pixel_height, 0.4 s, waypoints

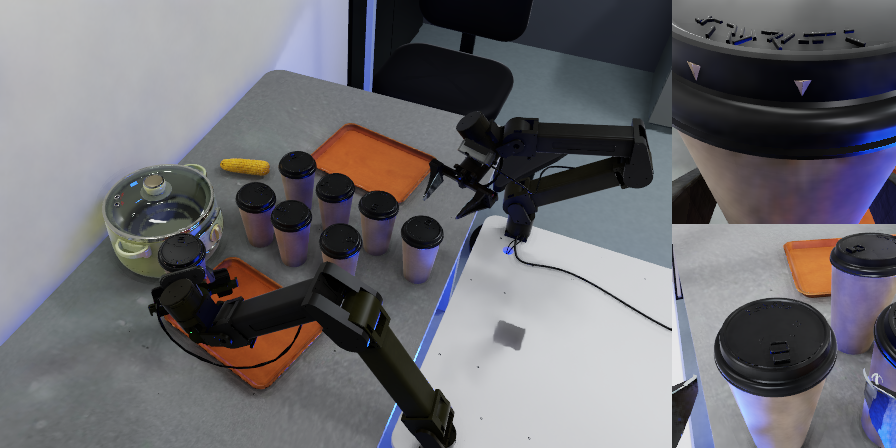R 234 943 972, -65 38 -66, -70 5 71, 87. L -296 974 799, -35 29 89, 93 -1 37, 72. Camera 1111, 0 72 70, 100 0 0

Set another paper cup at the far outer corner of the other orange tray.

R446212148501498507501 L190296076494486497459
